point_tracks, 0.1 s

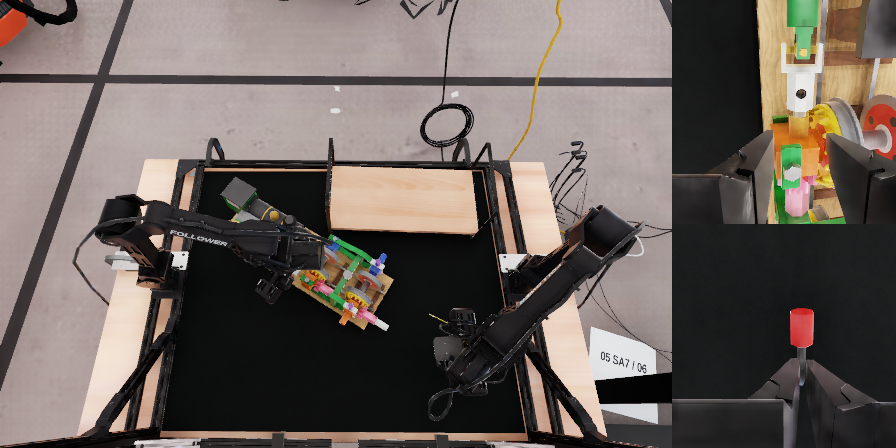R 279 305 943, -12 42 90, -3 -91 42, 3. L -102 112 977, 14 28 95, 54 -82 16, 26. Camera 1043, -1 -41 -91
0: (478.0, 347.2, 0.835)
1: (456.4, 360.0, 0.938)
2: (454.9, 349.6, 0.948)
10: (280.4, 260.6, 0.863)
11: (299.3, 262.3, 0.981)
12: (288.5, 278.4, 0.973)

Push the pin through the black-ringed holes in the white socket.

0: (474.9, 345.1, 0.832)
1: (451.3, 357.4, 0.935)
2: (450.1, 348.4, 0.943)
10: (279.2, 263.5, 0.852)
11: (301.2, 265.1, 0.968)
12: (290.6, 281.0, 0.962)
